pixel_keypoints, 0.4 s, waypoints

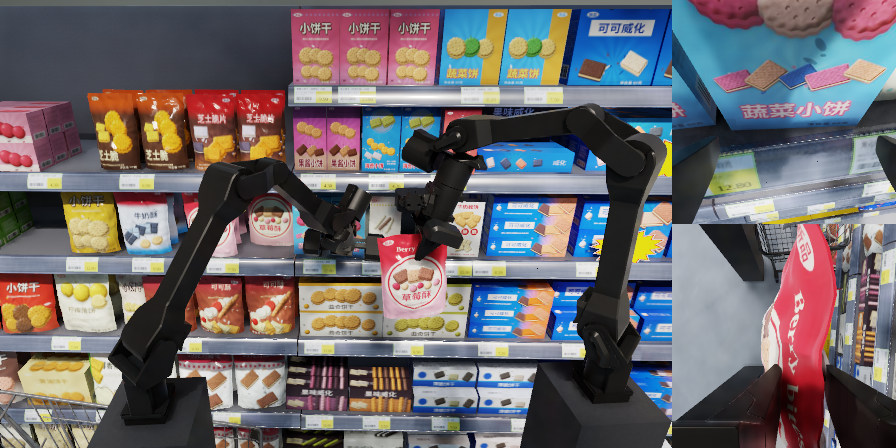R 158 55 875, -33 88 34, -4 -37 93, 19. L 26 71 1133, 11 30 95, 99 8 -14, 86. Camera 538, 0 -92 -39

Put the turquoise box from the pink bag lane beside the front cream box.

R607459500584548504580537496 L502535458527558461487552463
